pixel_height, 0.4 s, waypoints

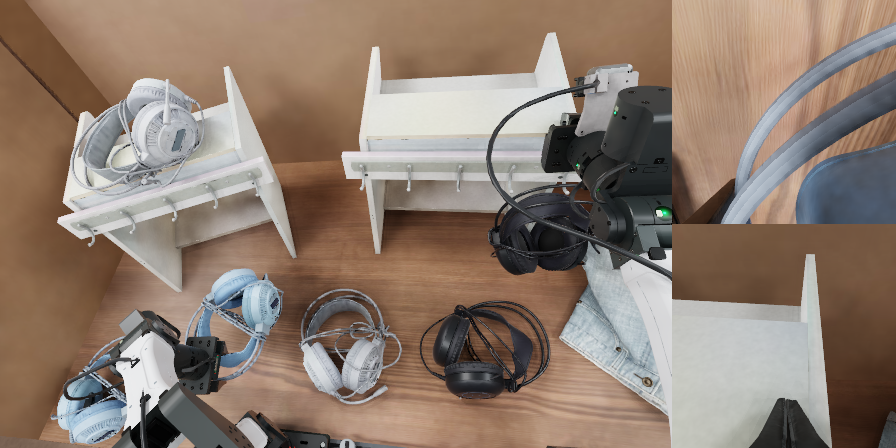R 265 434 429, 6 32 95, 100 -1 -6, 0. L -373 776 183, 13 99 11, 5 -12 99, 45. Camera 859, -14 82 55, 99 17 0

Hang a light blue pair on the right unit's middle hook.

R560134396490501501500 L222351118506530527455
